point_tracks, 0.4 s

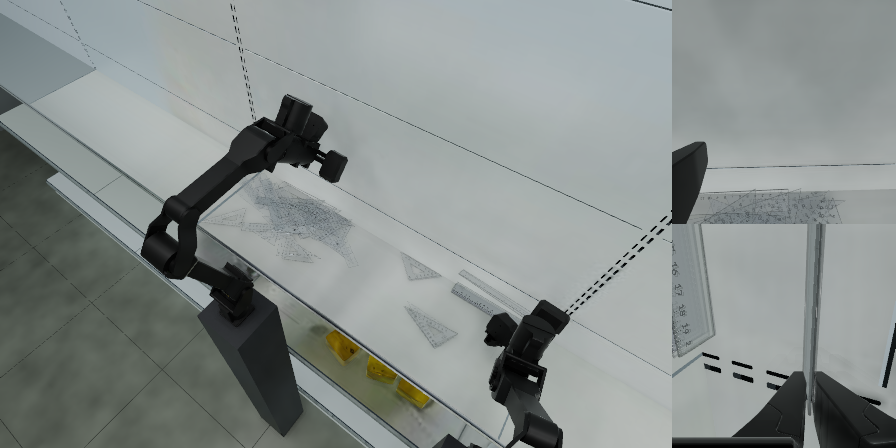R 453 226 908, 64 -25 73, 27 -81 -52, 2. L -28 -163 970, 48 -8 87, 78 50 -38, 86. Camera 949, 0 -60 -80
0: (524.5, 352.3, 0.820)
1: (538.5, 329.7, 0.913)
2: (543.8, 322.9, 0.902)
10: (295.3, 151.1, 0.865)
11: (341.6, 164.9, 0.950)
12: (307.1, 145.5, 0.990)

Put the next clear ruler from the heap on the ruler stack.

0: (540.0, 351.5, 0.841)
1: (539.5, 338.9, 0.949)
2: (544.4, 332.1, 0.944)
10: (295.3, 151.1, 0.865)
11: (341.7, 164.9, 0.950)
12: (307.1, 145.5, 0.990)
